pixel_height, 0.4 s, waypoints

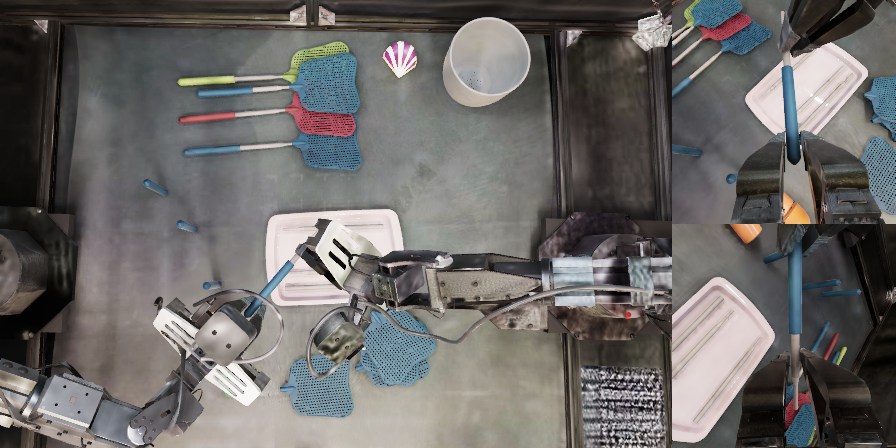R -13 693 28, -65 74 17, -59 -63 50, 7. L -83 698 -43, 48 70 53, 75 -1 -67, 11. Camera 854, 4 99 10, 100 -4 0

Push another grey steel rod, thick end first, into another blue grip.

R305257161501498500493 L254306156500500500515
